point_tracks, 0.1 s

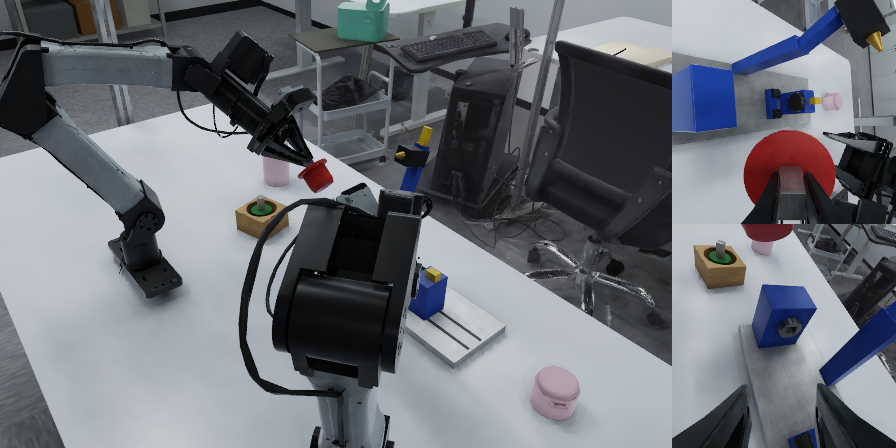R 43 28 916, -18 -16 97, 89 -45 9, 39. L -56 -115 997, 77 63 10, 36 -30 -88, 14. Camera 692, 0 -83 -56
0: (382.7, 258.8, 0.799)
1: (346.7, 250.3, 0.913)
2: (380.0, 233.4, 0.918)
10: (248.7, 112.1, 0.986)
11: (306.7, 152.9, 0.982)
12: (300.7, 160.9, 1.012)

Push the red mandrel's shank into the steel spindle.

0: (384.9, 252.3, 0.784)
1: (343.9, 242.0, 0.895)
2: (376.4, 221.0, 0.900)
10: (261.6, 133.6, 0.966)
11: (318.7, 173.8, 0.943)
12: (315.4, 181.0, 0.959)
